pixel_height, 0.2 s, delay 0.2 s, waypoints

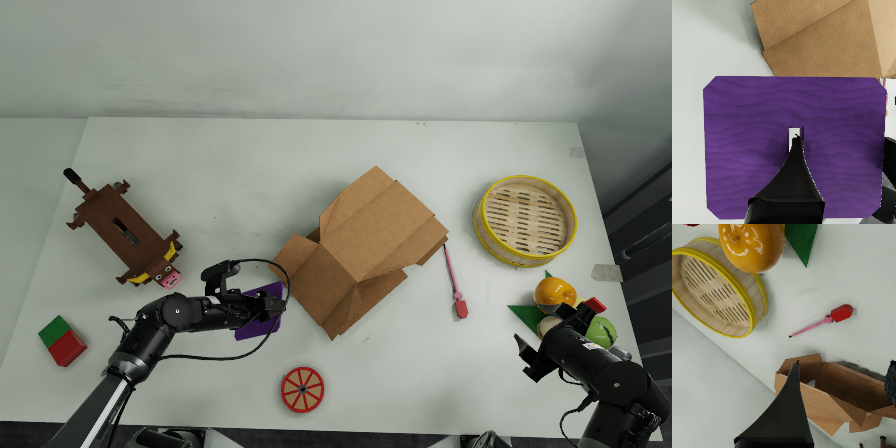R 337 743 150, -11 82 56, -63 38 -68, 62. L -144 801 195, 57 79 24, 80 -60 5, 58. Camera 943, -1 91 43, 100 2 0

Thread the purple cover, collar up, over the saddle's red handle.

R494320209513484516499 L282308184500502471489
